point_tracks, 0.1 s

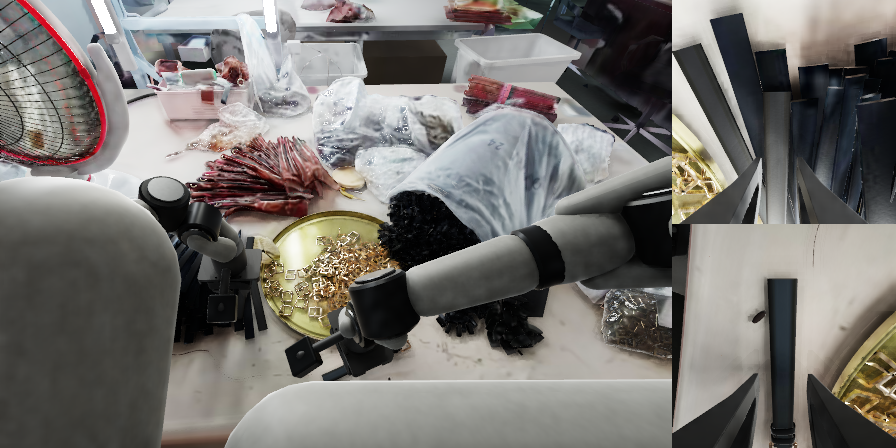R 35 226 558, 0 70 72, -39 -66 64, 31. L -189 132 645, -6 69 72, -100 1 -9, 22. Base. Camera 589, 1 -69 -72
0: (360.1, 324.3, 0.472)
1: (363.2, 372.9, 0.542)
2: (350.3, 345.1, 0.574)
10: (227.7, 252.9, 0.559)
11: (227.7, 292.0, 0.644)
12: (249.8, 291.3, 0.647)
base: (0.000, 0.000, 0.000)

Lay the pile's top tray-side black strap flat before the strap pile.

0: (359.6, 326.5, 0.478)
1: (362.6, 374.1, 0.548)
2: (349.9, 346.8, 0.580)
10: (229.2, 254.0, 0.565)
11: (228.9, 292.6, 0.649)
12: (251.5, 291.7, 0.653)
base: (0.000, 0.000, -0.001)
